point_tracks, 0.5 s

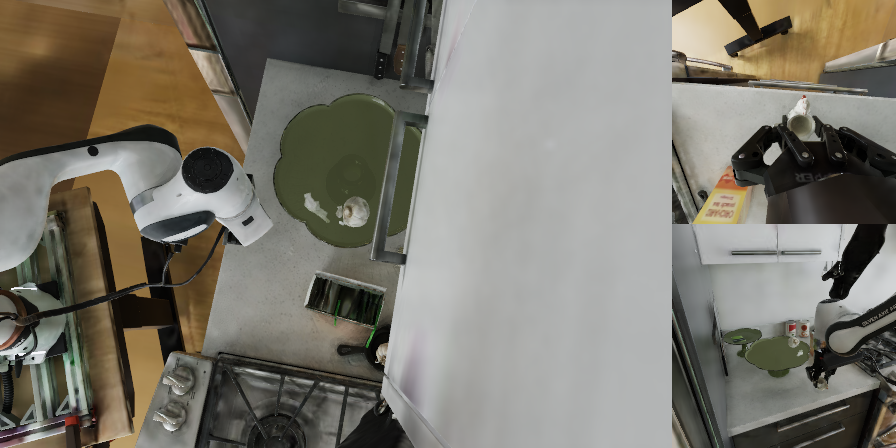R -184 -14 1046, -1 18 98, 13 -97 18, 49. Camera 1071, 0 -19 -98
0: (236.8, 204.8, 0.928)
1: (244.5, 233.5, 1.040)
2: (250.0, 201.3, 1.052)

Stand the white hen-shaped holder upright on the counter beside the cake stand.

0: (239.0, 207.4, 0.944)
1: (248.9, 227.0, 1.059)
2: (250.6, 213.5, 1.064)
